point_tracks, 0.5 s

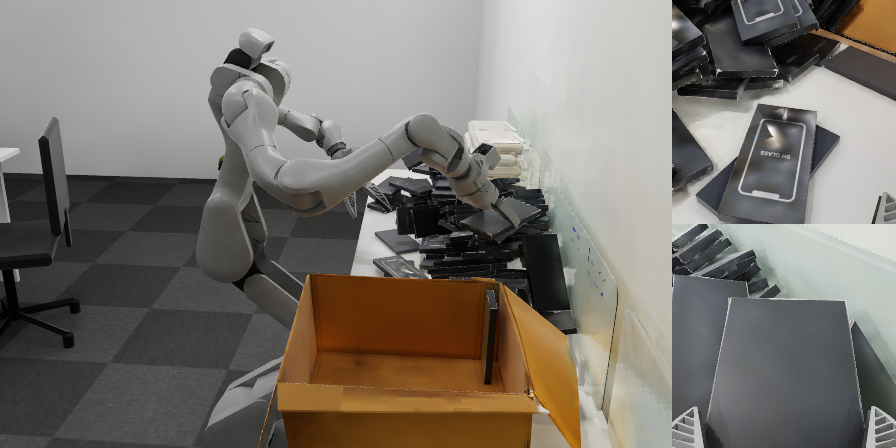R 399 -21 1800, 52 42 74, 67 34 -66, 97. L 113 -36 2309, 42 80 -44, -85 18 -49, 119. Base. Camera 923, 0 -94 -34
0: (479.8, 193.1, 1.711)
1: (478.9, 207.6, 1.839)
2: (517.6, 223.3, 1.762)
10: (355.6, 183.3, 2.362)
11: (353.3, 216.4, 2.275)
12: (389.8, 208.9, 2.343)
base: (0.000, 0.000, 0.000)

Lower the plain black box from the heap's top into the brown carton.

0: (470.3, 199.3, 1.666)
1: (474.6, 215.1, 1.790)
2: (510.6, 230.8, 1.709)
10: (355.6, 183.3, 2.362)
11: (353.1, 216.4, 2.275)
12: (389.9, 208.9, 2.343)
